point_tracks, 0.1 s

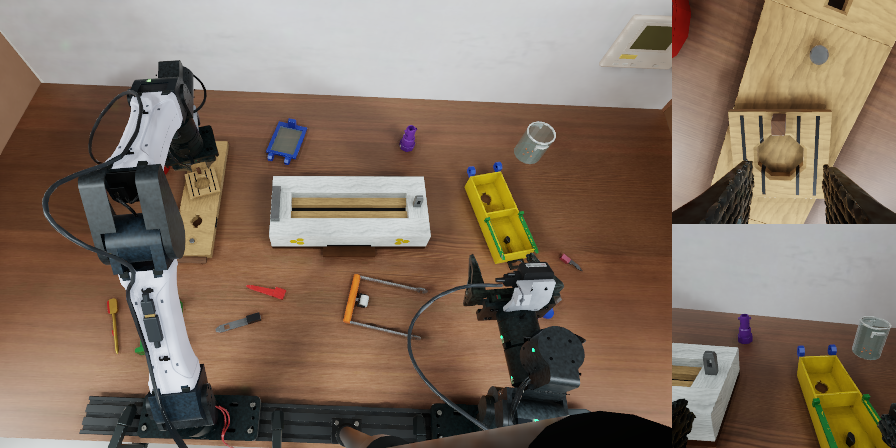R 271 62 704, -3 -86 52, 100 -5 -2, 89. L -290 -126 910, -8 31 95, 95 -26 16, 33. Camera 836, 2 -45 -89
0: (520.5, 334.9, 0.643)
1: (468.5, 263.6, 0.706)
2: (536.1, 260.6, 0.703)
10: (183.5, 134.9, 0.796)
11: (210.6, 161.0, 0.914)
12: (185.5, 167.0, 0.905)

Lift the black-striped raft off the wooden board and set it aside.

0: (520.5, 334.9, 0.642)
1: (468.5, 263.6, 0.706)
2: (536.1, 260.6, 0.703)
10: (182.5, 132.3, 0.795)
11: (209.1, 158.0, 0.914)
12: (184.4, 164.0, 0.905)
